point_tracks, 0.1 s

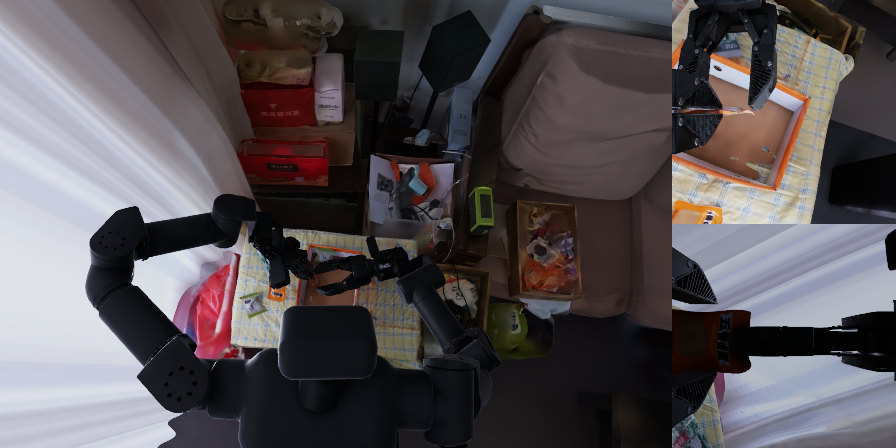R -55 162 1249, -97 24 4, -16 -75 64, 60. L -79 146 1221, 42 54 73, -89 38 24, 6. Camera 1417, 0 -33 -94
0: (356.8, 269.5, 1.245)
1: (319.1, 290.4, 1.224)
2: (315.6, 267.8, 1.275)
10: (287.7, 254.5, 1.134)
11: (304.8, 276.2, 1.224)
12: (312.6, 273.1, 1.218)

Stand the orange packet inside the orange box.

0: (356.4, 269.4, 1.244)
1: (318.5, 289.5, 1.225)
2: (315.3, 268.8, 1.272)
10: (288.3, 254.7, 1.134)
11: (306.4, 275.9, 1.224)
12: (312.4, 273.4, 1.219)
